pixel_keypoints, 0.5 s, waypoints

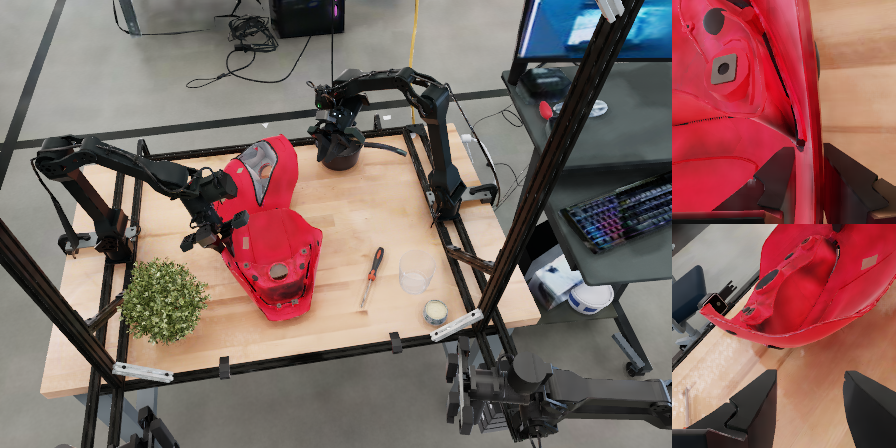R -32 -175 1382, -43 88 -22, -69 -16 70, 25. L -268 77 1305, 42 81 40, -91 39 17, 7. Camera 1172, 0 -62 -79

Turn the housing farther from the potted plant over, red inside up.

R507347500495404498481402502 L371489504392549503399545504
